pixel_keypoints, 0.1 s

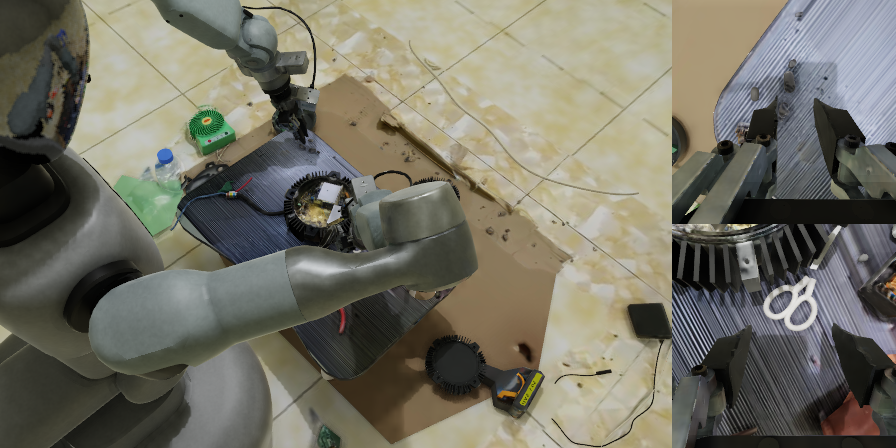R 45 48 1342, -11 20 97, 96 -23 15, 54. L -77 -211 1490, 30 56 77, -19 83 -53, 23. Camera 1187, 0 -55 -84

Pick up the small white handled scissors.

R528515504504536504536525504 L431337475449405468458382470
